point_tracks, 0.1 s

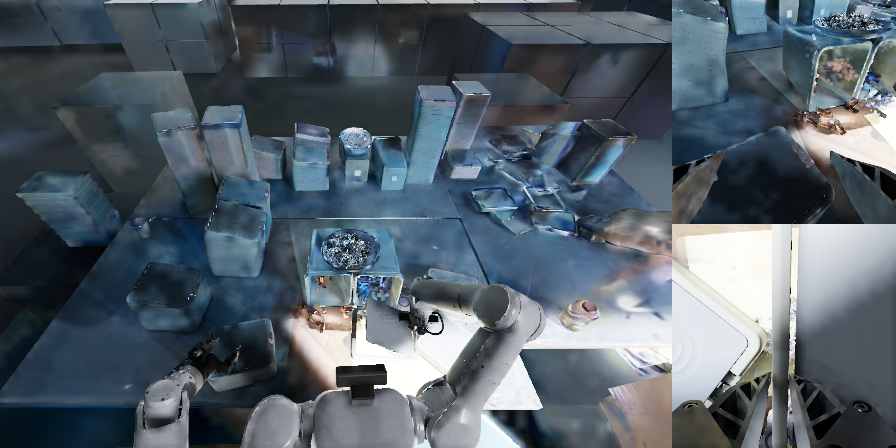R 306 412 1090, 2 74 67, -100 -4 7, 12. L -358 402 925, 26 -18 95, 95 22 -22, 83. Camera 1269, -1 -69 -72
0: (420.1, 313.5, 1.010)
1: (418.6, 330.0, 1.089)
2: (410.3, 329.4, 1.091)
10: (202.0, 370.2, 0.811)
11: (241.5, 350.5, 0.913)
12: (214.6, 340.7, 0.936)

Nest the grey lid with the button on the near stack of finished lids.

0: (402.8, 303.6, 1.017)
1: (401.8, 318.0, 1.104)
2: (396.7, 317.9, 1.106)
